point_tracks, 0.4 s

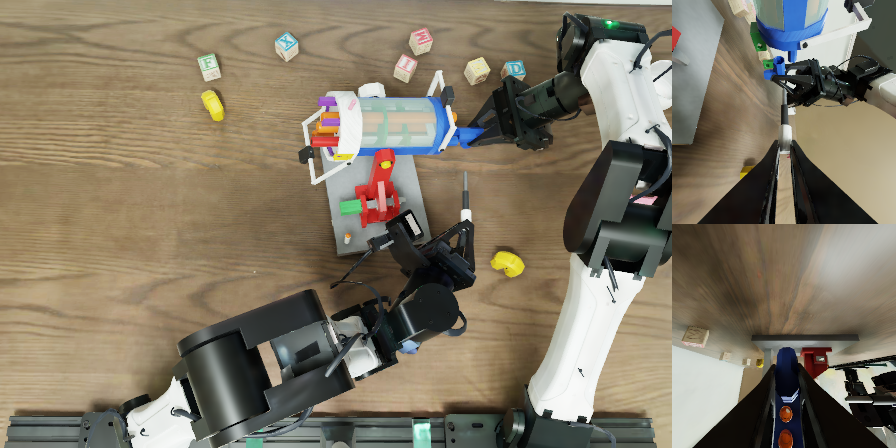R 216 -137 870, -68 28 68, 12 95 -28, 20. L 180 8 796, 53 -72 44, 36 -28 -89, 13. Camera 856, 4 -31 -95
0: (547.3, 102.6, 0.788)
1: (472.6, 123.8, 0.875)
2: (477.4, 147.6, 0.864)
10: (424.1, 295.5, 0.743)
11: (469.5, 226.4, 0.781)
12: (456.5, 232.7, 0.810)

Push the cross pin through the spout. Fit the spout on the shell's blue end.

0: (547.3, 102.5, 0.788)
1: (473.8, 129.8, 0.872)
2: (476.2, 141.5, 0.867)
10: (422.7, 291.6, 0.774)
11: (448.3, 216.5, 0.815)
12: (442.2, 221.2, 0.833)
